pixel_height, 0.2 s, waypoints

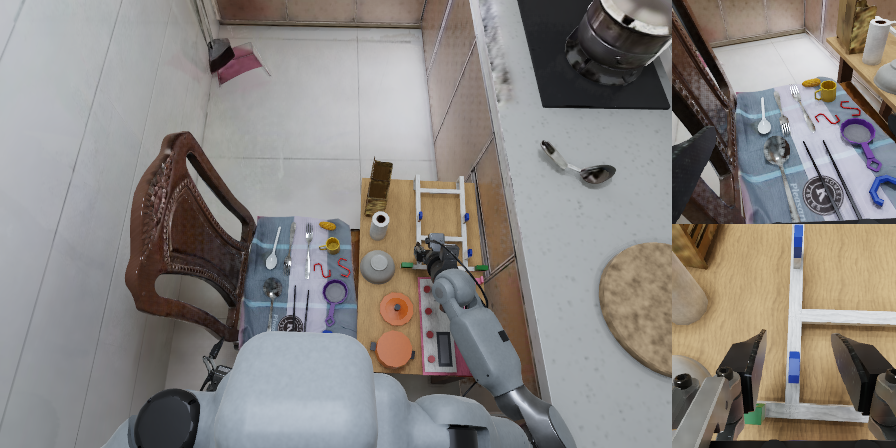R 282 1217 475, -1 76 65, 100 1 0, 45. L -219 1090 165, 24 38 89, 97 -1 -26, 100. Camera 1420, 1 91 41, 100 -1 0

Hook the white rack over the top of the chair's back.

R424240194498502499498
